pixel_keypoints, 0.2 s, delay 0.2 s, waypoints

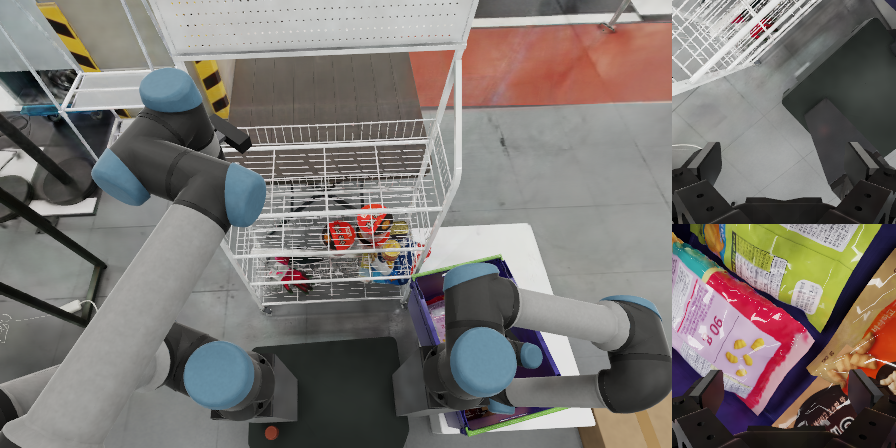R 530 469 1467, -28 19 94, 67 74 5, 85. L -234 -49 790, 1 49 87, 78 54 -31, 85. Camera 985, -1 -47 -88

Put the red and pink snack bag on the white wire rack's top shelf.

R655687508626667507643696508 L370411500
